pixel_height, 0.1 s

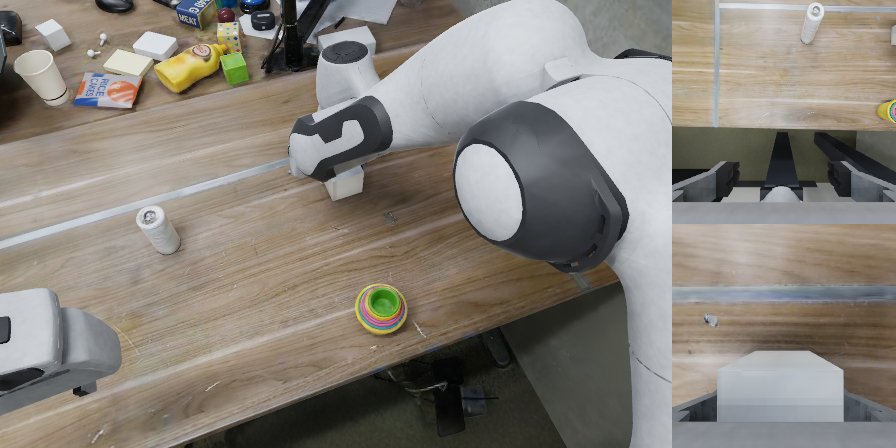R 12 708 558, 0 100 0, 93 0 36, 65. L -289 452 76, 2 100 -3, 93 -1 36, 78. Camera 752, 0 85 52, 100 0 0

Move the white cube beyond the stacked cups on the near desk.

R342171043500500500513
